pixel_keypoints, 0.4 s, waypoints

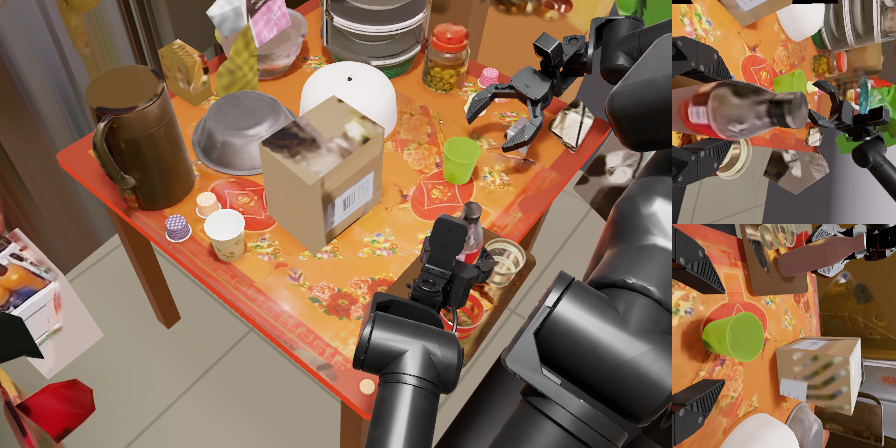R 305 -179 1226, -71 70 7, -57 -64 51, 100. L 219 42 1013, 36 -29 89, 91 34 -26, 64. Camera 921, 0 -63 -78

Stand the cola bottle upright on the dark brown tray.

R686313500665399498624349501 L613574499646546500606525498
